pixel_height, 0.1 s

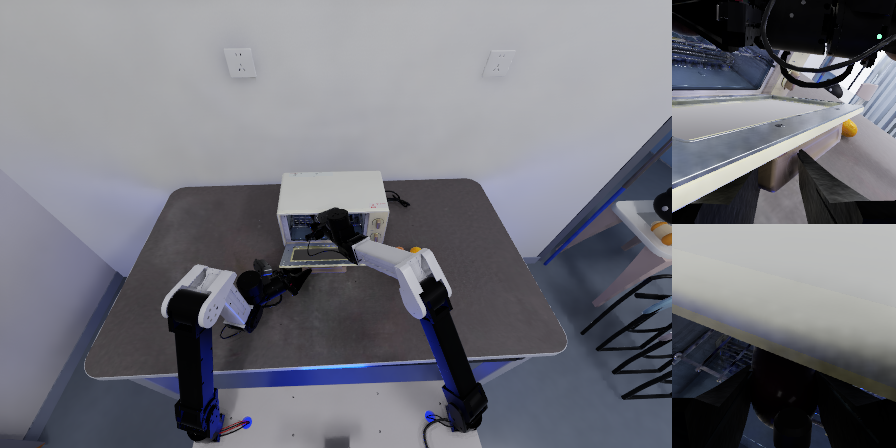R -56 729 651, -45 39 80, 87 0 49, 39. L -95 758 465, 82 7 57, 53 -48 -70, 23. Camera 848, 0 75 66, 100 0 0

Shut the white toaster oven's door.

R321222112499499499533 L306271089498499500493
